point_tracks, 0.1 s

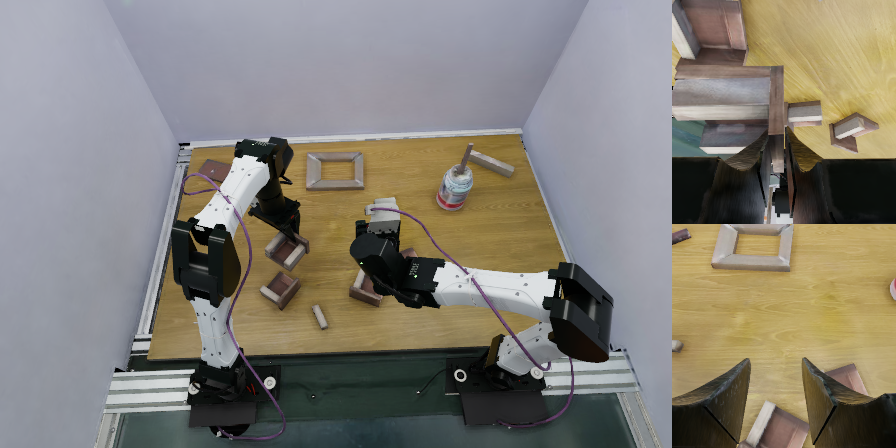R 83 17 895, -8 -65 76, 100 -8 4, 41. L -107 28 950, 8 61 79, 56 -68 47, 9. Camera 970, -2 -53 -85
0: (381.0, 270.1, 0.804)
1: (359.1, 232.5, 0.894)
2: (385.3, 230.4, 0.896)
10: (283.0, 203.4, 0.856)
11: (295.6, 231.5, 0.957)
12: (288.3, 239.8, 0.943)

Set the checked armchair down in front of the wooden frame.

0: (370.1, 280.2, 0.796)
1: (353.4, 240.7, 0.888)
2: (379.7, 239.9, 0.886)
10: (279.8, 199.7, 0.845)
11: (293.6, 226.9, 0.949)
12: (288.9, 234.6, 0.937)
